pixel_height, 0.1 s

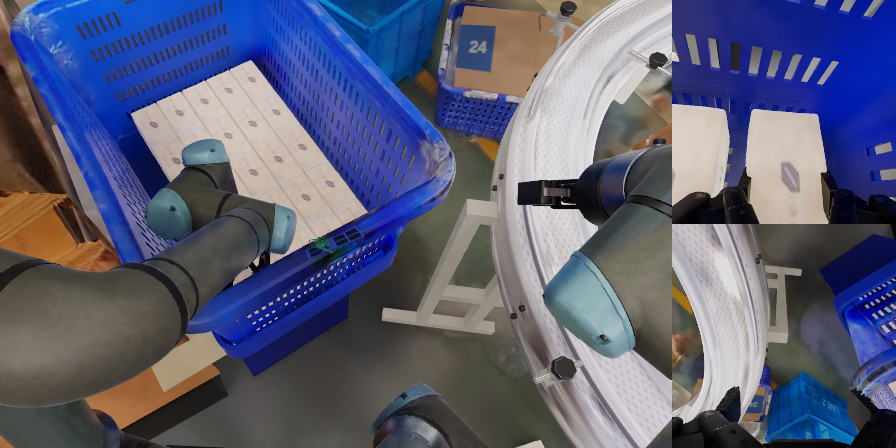R 300 567 348, 1 87 49, -100 -1 3, 88. L -178 961 361, 14 86 -50, -81 -19 -56, 55. Camera 987, 0 88 48, 100 0 0

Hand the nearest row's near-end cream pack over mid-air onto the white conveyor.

L246293029500500500481
